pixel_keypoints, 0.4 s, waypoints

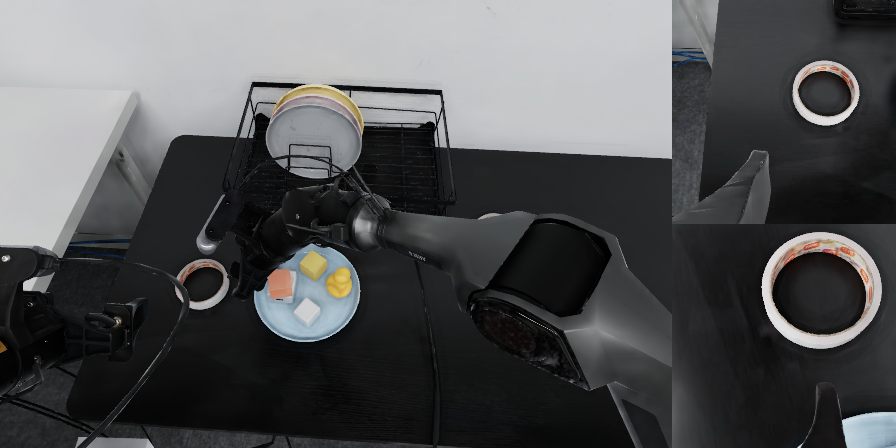R -146 63 631, -57 32 75, 28 -78 55, 43. L -263 90 436, 4 -11 99, 100 6 -4, 98. Camera 671, 0 -56 -83

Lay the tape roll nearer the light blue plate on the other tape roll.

R404555514365587531390545519 L158697500312631500201620501
